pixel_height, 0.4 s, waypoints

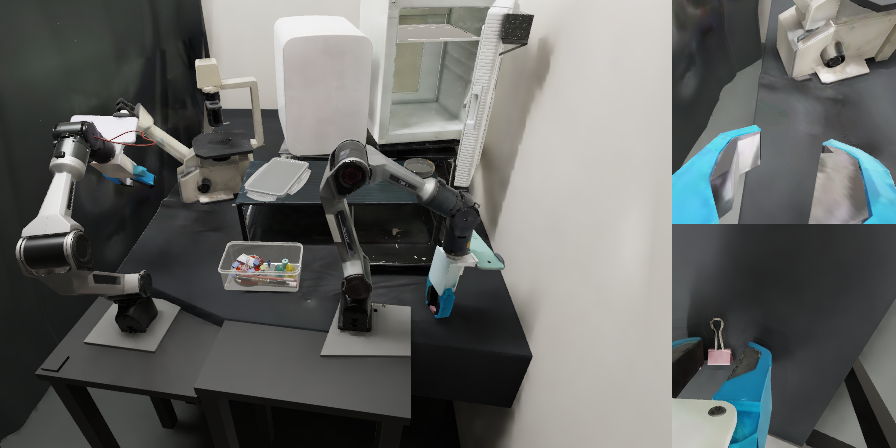R 257 772 728, 4 100 1, 29 0 -96, 35. L -531 583 1002, 0 69 72, 100 -3 3, 40. Camera 786, 1 58 81, 100 -1 0

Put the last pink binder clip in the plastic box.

R433308010500500501468 L139183202500500500501
